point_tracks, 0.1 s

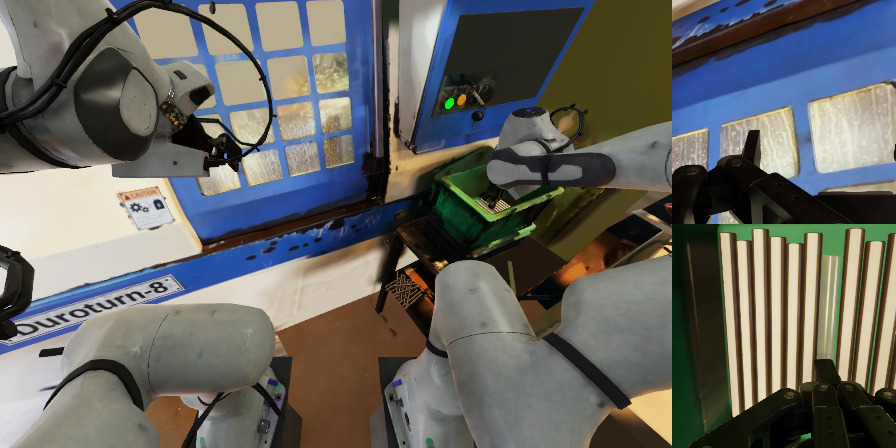R 549 -66 852, 24 61 76, -89 45 -9, 0. L -264 -121 534, 2 28 96, -100 1 2, 88. Camera 700, 0 -69 -72
0: (501.8, 179.8, 0.761)
1: (494.6, 203.9, 0.853)
2: (489.8, 206.5, 0.851)
10: (181.8, 134.6, 0.419)
11: (192.0, 169.4, 0.535)
12: (240.7, 168.5, 0.533)

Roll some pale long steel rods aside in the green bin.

0: (503.0, 178.8, 0.758)
1: (495.9, 203.0, 0.850)
2: (491.1, 205.6, 0.848)
